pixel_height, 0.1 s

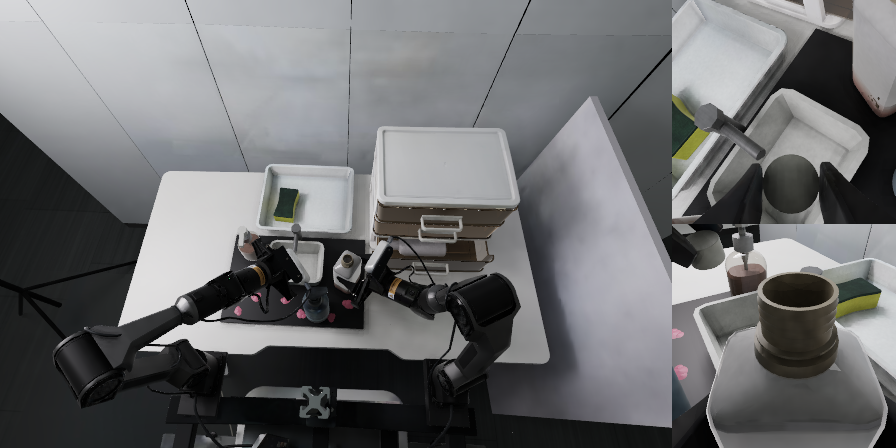R 19 917 338, -80 34 50, 53 -1 85, 67. L -125 872 342, 46 70 55, 55 27 -79, 31. Camera 1047, -1 89 46, 100 1 0

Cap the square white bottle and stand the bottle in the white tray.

R348268131500500500490 L311258210489512508490
